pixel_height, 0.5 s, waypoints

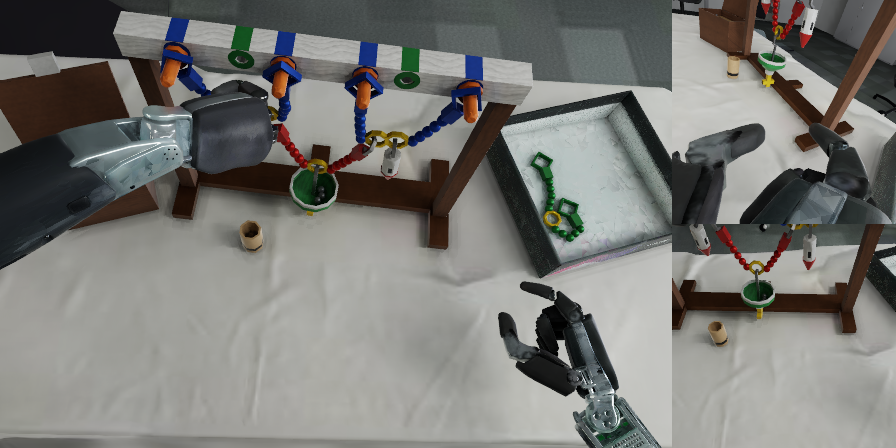R 263 611 170, -73 21 66, 61 -25 75, 37, tips 9 13 127, 9 78 144, -2 35 87, -18 32 83, -36 29 82. L -73 510 345, 9 74 67, 99 -4 -9, 3, tips -8 19 126, -4 56 141, 4 33 85, 21 31 80, 37 31 78. Camera 757, 6 91 41, 100 -7 0

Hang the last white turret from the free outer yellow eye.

R515304147500500500502t500501500i500500500l500500500 L239138248500500500497t500499500i500500500m500500500l500500500
